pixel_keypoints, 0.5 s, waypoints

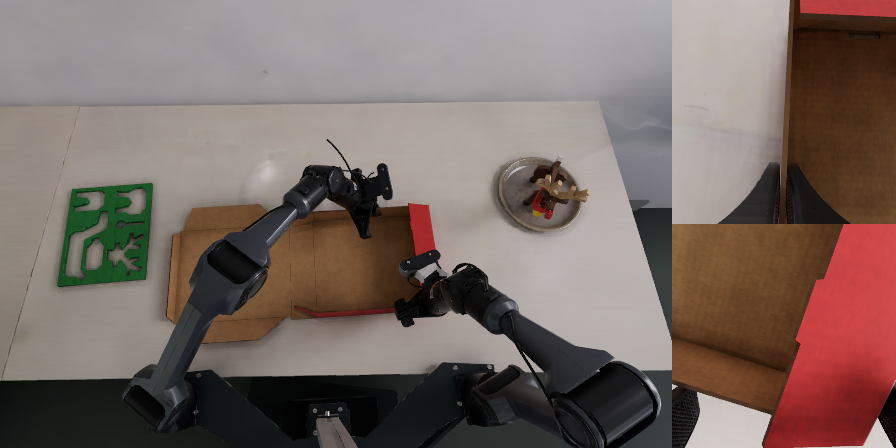R 187 169 903, -9 29 95, 92 -33 19, 100. L 94 -29 1001, 53 25 81, 10 93 -36, 3. Camera 956, 0 -37 -93

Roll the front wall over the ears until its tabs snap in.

R601605502558629503606600501 L519464499545492499544483497
